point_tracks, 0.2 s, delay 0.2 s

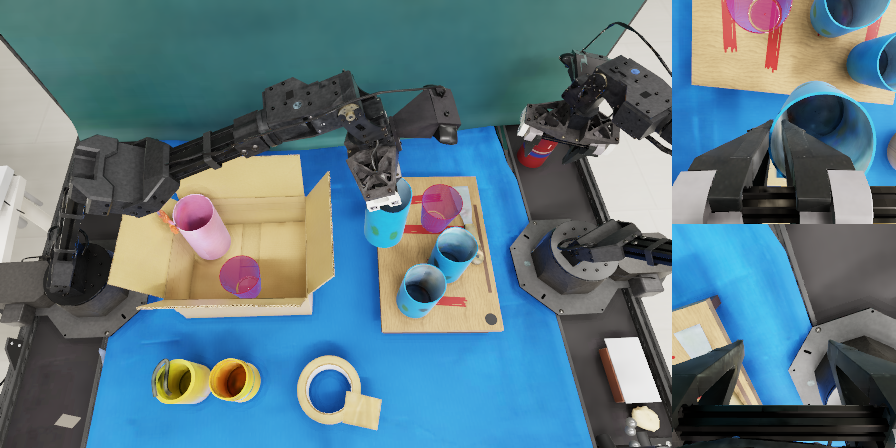R 394 -131 770, 4 37 93, 95 26 -14, 59. L 80 -64 647, 34 40 85, 11 88 -45, 4. Camera 817, -1 -45 -89
0: (579.7, 114.5, 0.658)
1: (525.4, 149.0, 0.775)
2: (568.6, 158.9, 0.764)
10: (365.8, 139.9, 0.545)
11: (388.4, 190.0, 0.642)
12: (385.9, 177.1, 0.653)

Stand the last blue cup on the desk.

0: (579.7, 114.6, 0.658)
1: (525.1, 149.0, 0.775)
2: (568.9, 159.1, 0.764)
10: (393.1, 166.3, 0.618)
11: (410.7, 206.0, 0.715)
12: (408.6, 196.1, 0.724)
